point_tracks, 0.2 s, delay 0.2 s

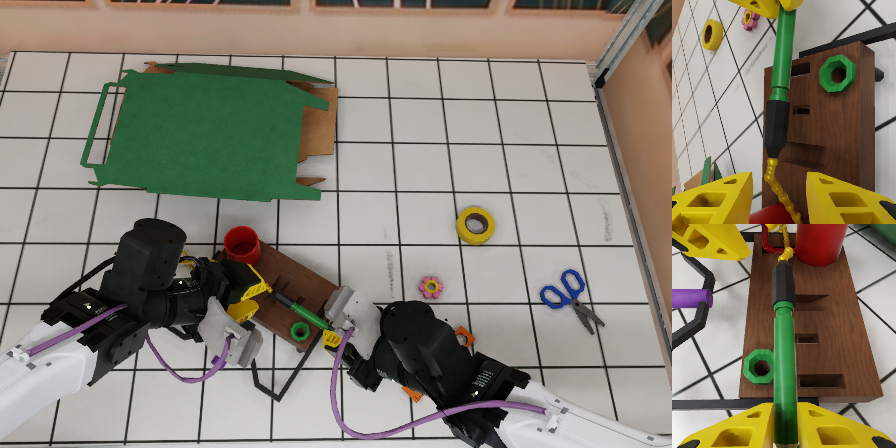R -2 144 777, -71 -17 68, 53 -77 36, 11. L -111 96 774, 70 3 72, -39 85 35, 27. Camera 859, 5 -44 -90
0: (405.2, 360.3, 0.695)
1: (328.7, 340.5, 0.772)
2: (340.7, 321.4, 0.783)
10: (173.1, 302.1, 0.689)
11: (247.5, 309.8, 0.783)
12: (259.6, 281.4, 0.766)

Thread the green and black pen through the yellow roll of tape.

0: (405.1, 360.4, 0.695)
1: (330.8, 337.1, 0.774)
2: (338.7, 324.7, 0.781)
10: (174.6, 304.7, 0.688)
11: (250.5, 313.2, 0.780)
12: (262.9, 285.1, 0.762)
